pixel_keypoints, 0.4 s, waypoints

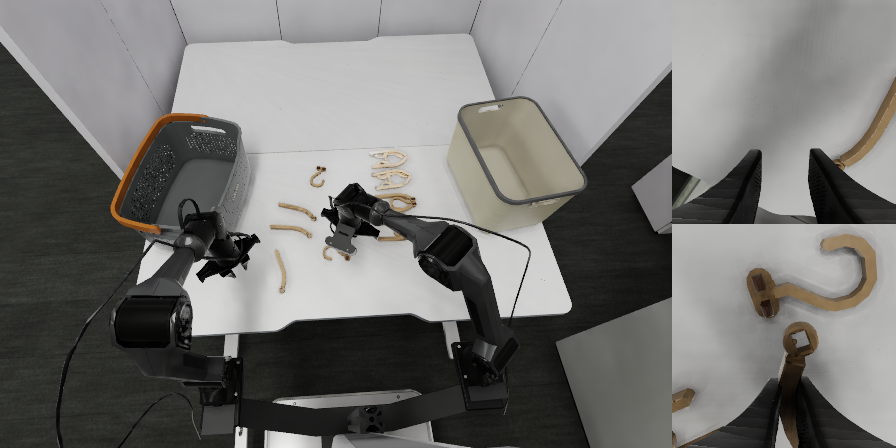R 38 25 1049, 2 36 93, -91 -38 17, 10. L -250 114 943, 7 50 86, 78 -57 27, 28. Camera 993, 0 -48 -88

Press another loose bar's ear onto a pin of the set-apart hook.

R518484504519510504513506503 L387536500410559500395575500
